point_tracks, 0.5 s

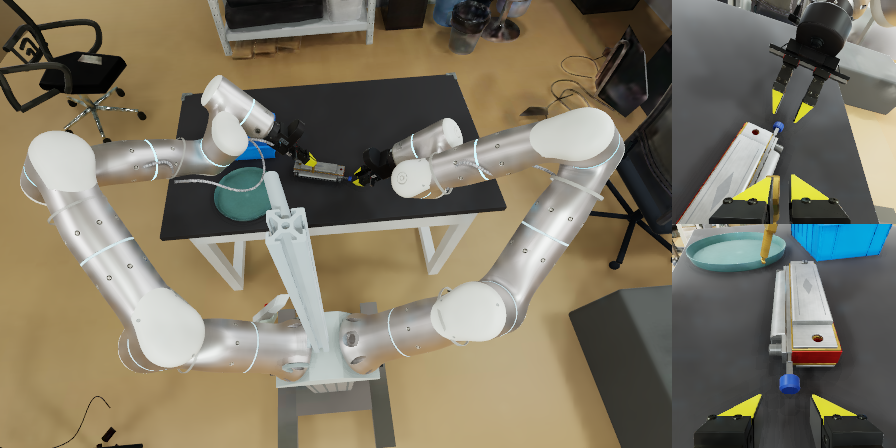R 80 -164 1233, -68 25 69, 17 -86 48, 30. L -83 -214 1166, 71 42 56, 12 72 -69, 9. Camera 1036, -2 -48 -88
0: (385.1, 165.5, 1.150)
1: (357.7, 183.5, 1.221)
2: (359.7, 172.1, 1.245)
10: (282.7, 140.0, 1.099)
11: (311.5, 162.7, 1.156)
12: (310.9, 157.6, 1.176)

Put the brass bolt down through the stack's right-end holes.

0: (385.2, 165.4, 1.150)
1: (357.7, 183.5, 1.221)
2: (359.7, 172.1, 1.245)
10: (302.2, 135.1, 1.109)
11: (330.6, 156.9, 1.163)
12: (330.9, 152.9, 1.176)
